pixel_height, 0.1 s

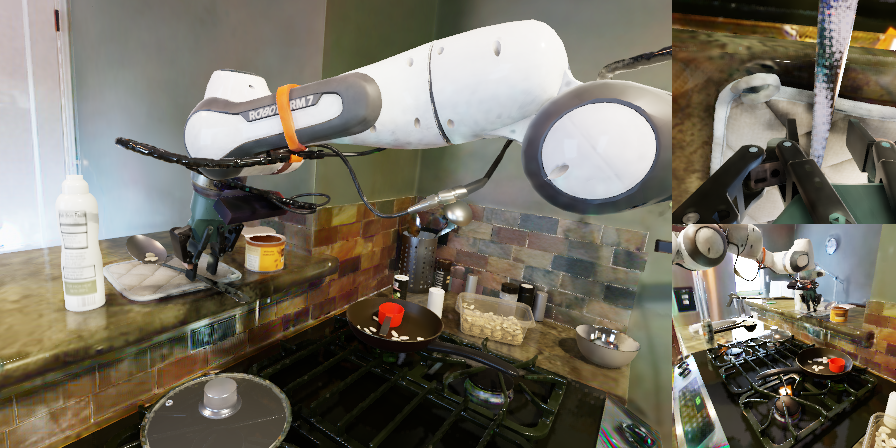R -223 243 658, -21 97 14, -56 0 -83, 41. Camera 447, 2 21 98, 100 -8 0

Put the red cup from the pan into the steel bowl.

R210247249501506502499
